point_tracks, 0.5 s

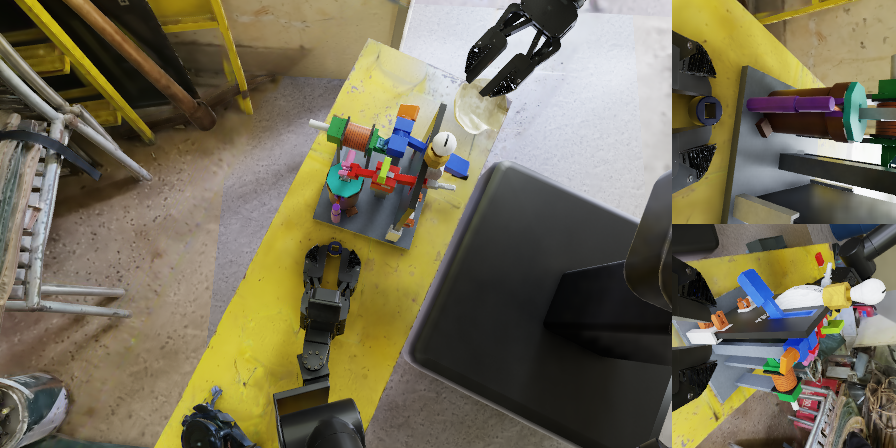R 235 -231 776, -65 66 37, -66 -73 15, 21. L -3 54 906, 13 -74 66, 99 15 -3, 27. Camera 913, 0 -20 -98
0: (539.9, 22.0, 0.731)
1: (489.3, 91.1, 0.773)
2: (471.5, 73.8, 0.779)
10: (325.1, 306.2, 0.827)
11: (346.8, 254.2, 0.905)
12: (322.2, 250.5, 0.906)

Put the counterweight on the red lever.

0: (539.8, 22.0, 0.731)
1: (489.3, 91.3, 0.773)
2: (471.2, 73.6, 0.779)
10: (335.3, 307.8, 0.781)
11: (347.8, 251.4, 0.860)
12: (336.9, 249.6, 0.859)
